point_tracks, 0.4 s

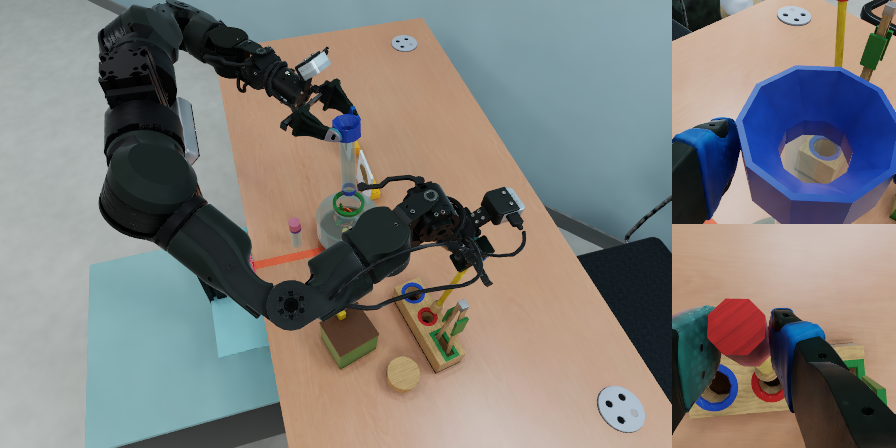R 229 43 768, 55 31 77, 32 78 -54, 16. L 17 -172 842, 80 58 -15, -56 62 -55, 52. Camera 922, 0 -57 -82
0: (449.9, 228.5, 0.675)
1: (471.7, 241.8, 0.778)
2: (482.5, 259.6, 0.759)
10: (292.4, 90.7, 0.860)
11: (333.9, 137.9, 0.822)
12: (356.1, 117.2, 0.862)

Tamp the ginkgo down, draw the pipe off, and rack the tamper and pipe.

0: (443.3, 234.8, 0.681)
1: (467.5, 252.1, 0.779)
2: (473.2, 262.1, 0.769)
10: (292.5, 90.7, 0.860)
11: (340.4, 131.9, 0.834)
12: (350.0, 123.0, 0.851)
